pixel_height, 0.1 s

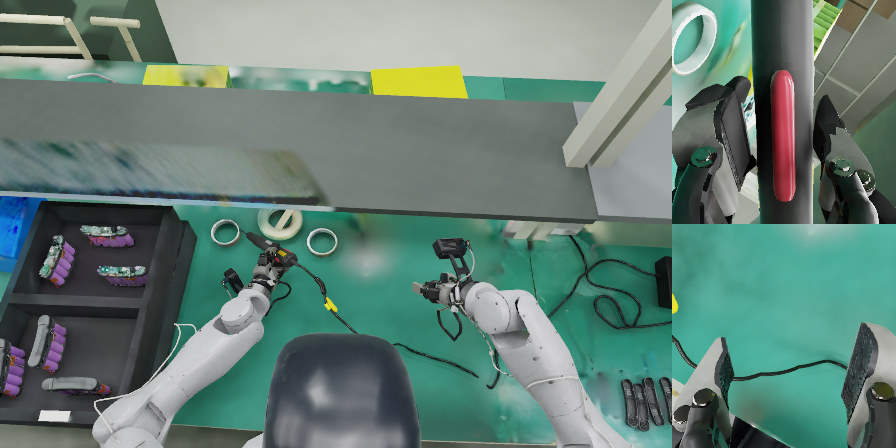R 217 1067 405, -44 75 50, 90 37 24, 71. L -153 1202 550, 24 37 90, -28 -86 43, 35. Camera 1376, 0 88 47, 100 0 0

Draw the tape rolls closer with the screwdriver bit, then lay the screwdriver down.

R455284331513504490501 L275231187493483491465
